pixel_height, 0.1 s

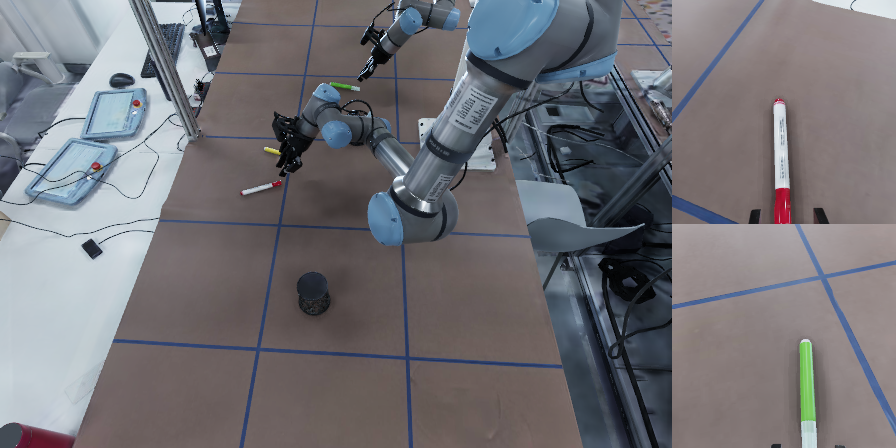R 91 988 1394, -52 84 17, 31 0 95, 39. L -198 994 900, -54 82 -19, -33 0 94, 38. Camera 1067, -1 83 56, 100 1 0

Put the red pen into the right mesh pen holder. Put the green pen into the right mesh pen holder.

R362075075501500504499 L281169073500500500499
